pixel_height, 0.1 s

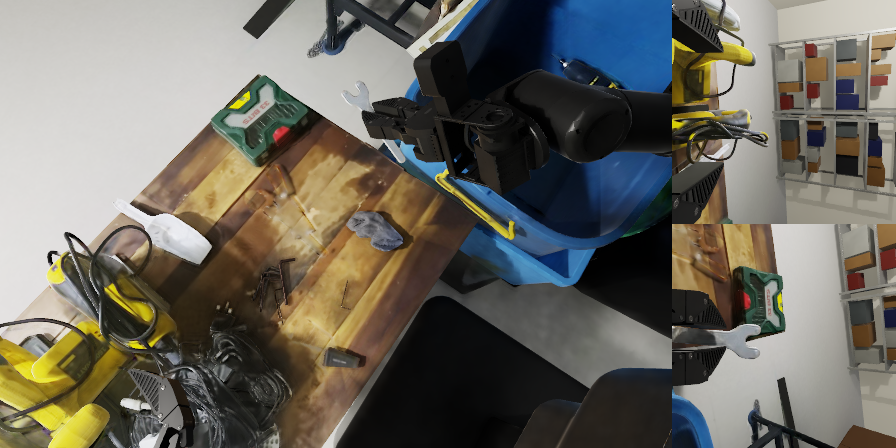R 64 572 373, -53 63 57, 74 2 67, 19. L -283 495 -53, -69 28 67, 70 0 72, 108. Camera 764, 0 95 30, 100 0 0

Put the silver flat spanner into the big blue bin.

R395104202502498499481
